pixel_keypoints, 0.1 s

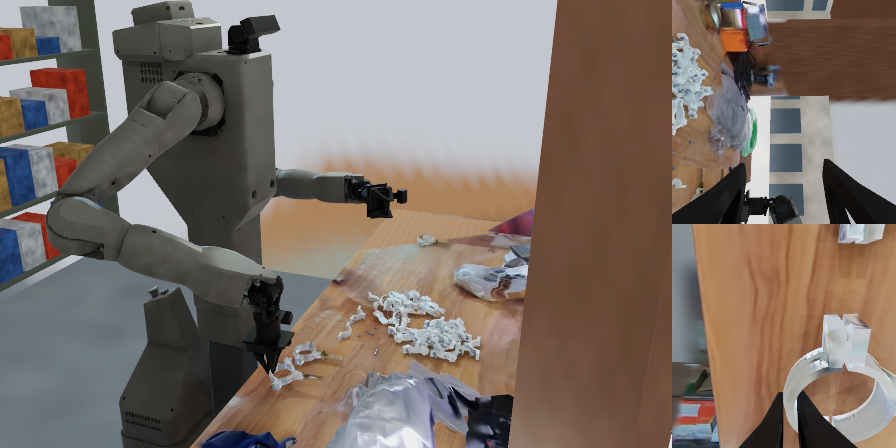R -153 339 1537, 2 91 41, 95 10 -28, 9. L 160 -47 1952, 39 32 -86, -1 -94 -35, 49. Camera 883, 0 -94 -34

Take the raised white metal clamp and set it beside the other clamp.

R432655502431721499439723501 L536460500554458499553495501
